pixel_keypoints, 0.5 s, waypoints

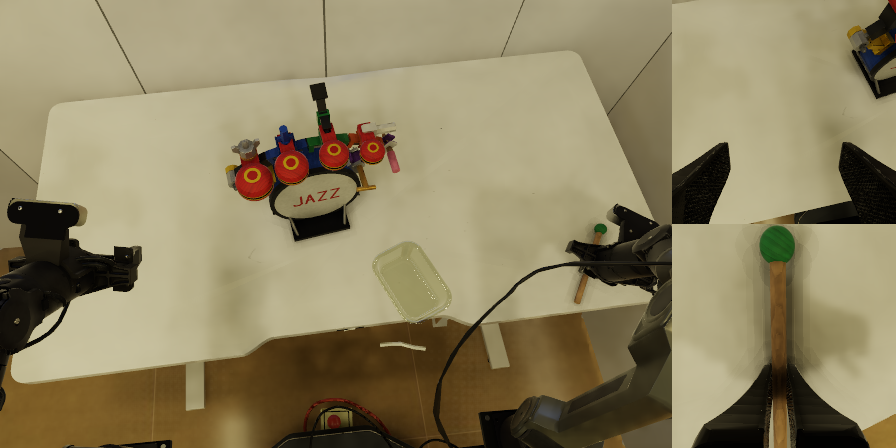R 464 81 904, 1 19 98, 89 45 -10, 10. L -308 39 653, 4 -21 98, 100 6 -3, 80. Camera 868, -1 -43 -90

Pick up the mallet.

R791549469747558472758566473 L215588500308547500231540500
